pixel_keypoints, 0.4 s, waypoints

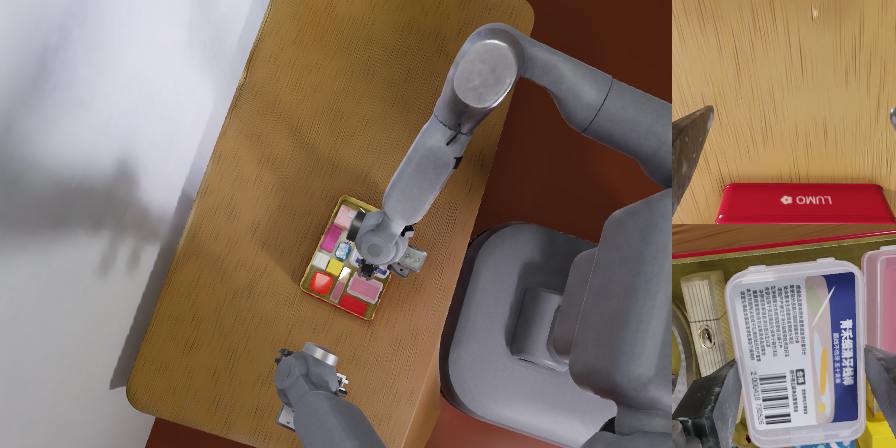R 81 75 1414, 0 17 99, -41 90 -16, 61. L -48 295 1298, 0 16 99, -91 -41 6, 87. Camera 1448, 0 -17 -99

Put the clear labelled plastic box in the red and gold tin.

R539542505542531504530573505 L475721500452697500502732500
